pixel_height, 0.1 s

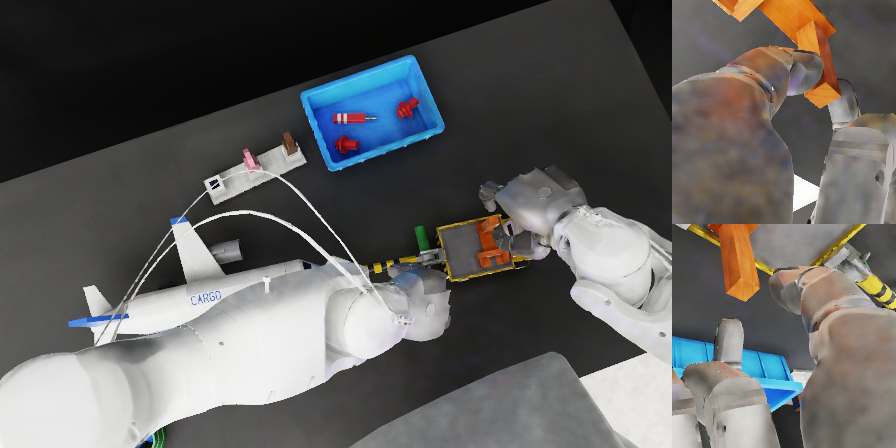R 229 892 191, -12 99 1, 20 3 -98, 28, tips -43 -80 196, -38 -114 195, -19 -80 96, 0 -82 92, 20 -87 81. L 102 908 56, -10 99 11, 96 6 28, 8, tips -38 92 190, -38 109 193, -17 78 100, 1 80 93, 21 83 84. Camera 998, 0 98 20, 100 0 0

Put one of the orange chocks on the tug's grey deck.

R496220106500500500502t500499500l500500500 L415336067498512500492t500499500i500500500m500500500
